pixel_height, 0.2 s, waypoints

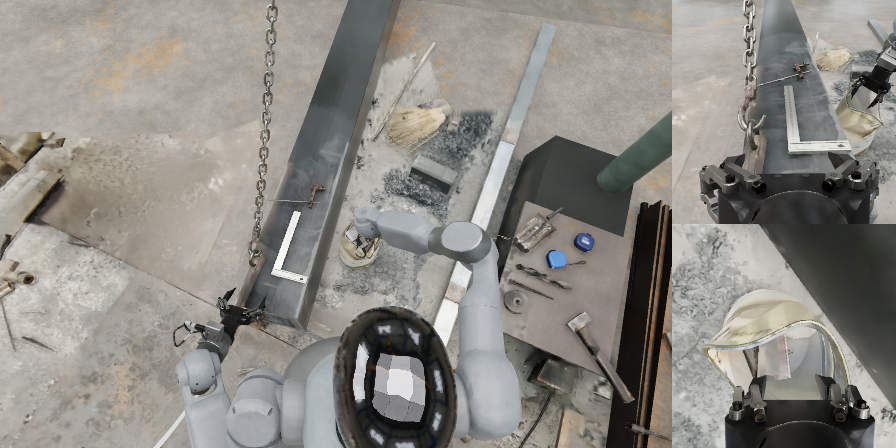R 84 1360 579, -2 96 29, -57 -25 78, 58. L -278 1141 287, 22 58 79, 96 1 -28, 97. Camera 1546, -1 91 41, 100 2 0

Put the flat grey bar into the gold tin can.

R365227239502498500501
